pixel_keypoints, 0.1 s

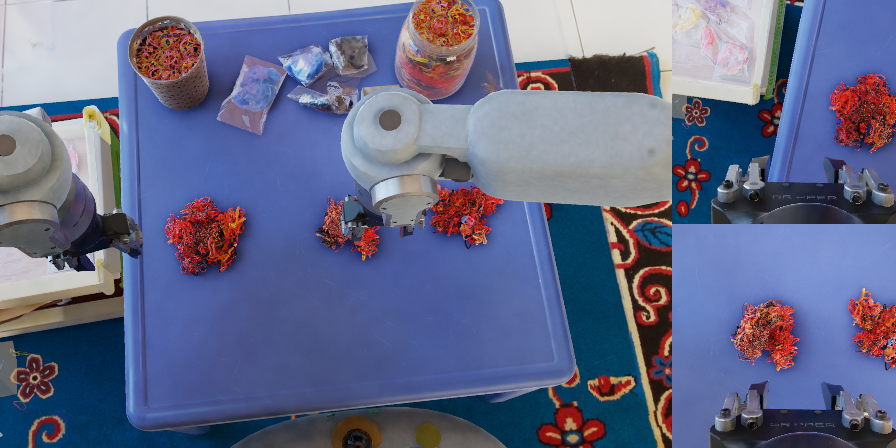R 56 14 938, 1 30 95, 99 -10 2, 51. L -269 44 898, 0 30 95, 96 -27 9, 52. Camera 994, 0 -30 -96

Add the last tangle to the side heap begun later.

R546469506512522504569507506 L247511500308541500250566500
